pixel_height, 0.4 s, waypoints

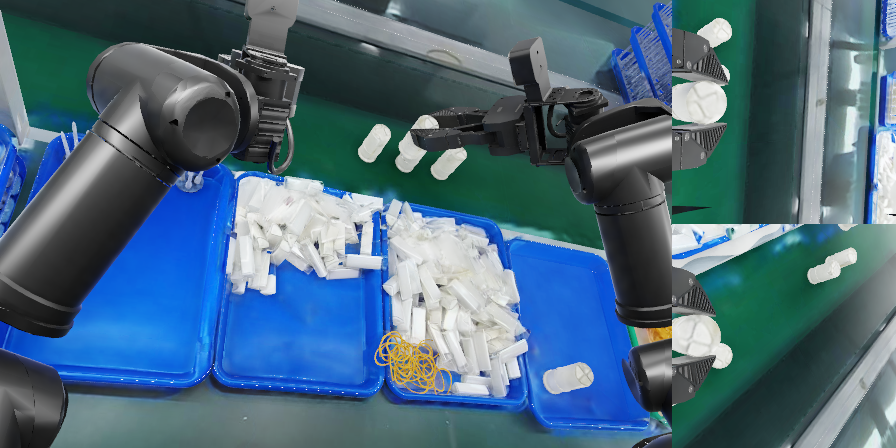R 370 578 531, -52 77 37, 58 0 81, 38. L 75 528 513, 0 67 75, 100 -1 1, 38. Camera 704, 31 83 47, 94 -35 0

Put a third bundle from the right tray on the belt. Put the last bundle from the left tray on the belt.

R369107096500494501462 L264069113500508500462
